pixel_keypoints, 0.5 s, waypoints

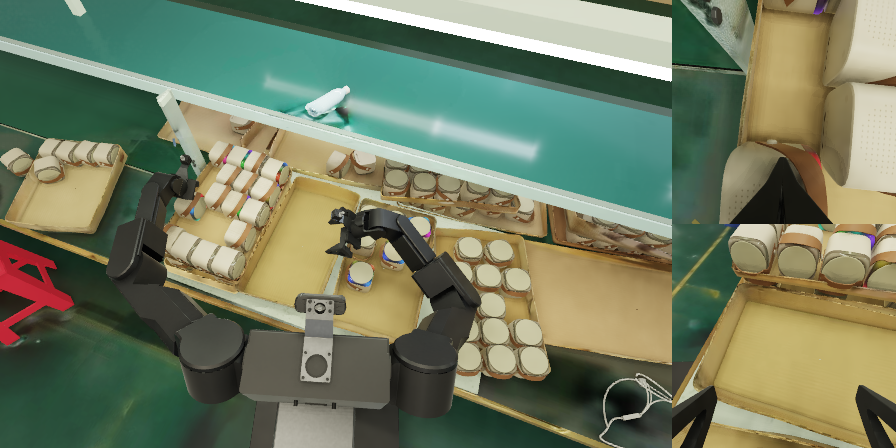R -16 39 1164, -80 25 54, 8 -86 51, 99. L -492 -113 1315, 11 6 99, 97 21 -12, 0. Camera 1279, 0 -50 -86

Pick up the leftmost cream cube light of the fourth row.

R520491491484535480485479485 L334437475360452475347447478
